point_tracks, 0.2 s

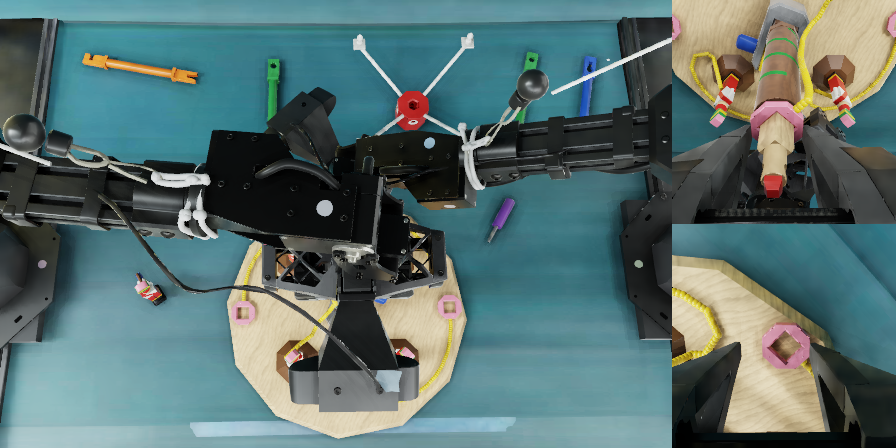R 4 -21 776, -16 17 97, 70 -68 23, 41. L 16 52 571, -1 27 96, -100 2 -1, 29. Camera 775, 1 -28 -96
0: (356.7, 187.5, 0.659)
1: (323.0, 224.0, 0.769)
2: (355.1, 193.0, 0.783)
10: (358.0, 248.3, 0.455)
11: (327.5, 277.8, 0.570)
12: (378.3, 276.8, 0.571)

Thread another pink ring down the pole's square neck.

0: (358.6, 190.2, 0.671)
1: (327.4, 226.4, 0.782)
2: (359.4, 195.1, 0.795)
10: (357.8, 248.2, 0.455)
11: (332.8, 277.7, 0.570)
12: (373.0, 276.9, 0.571)
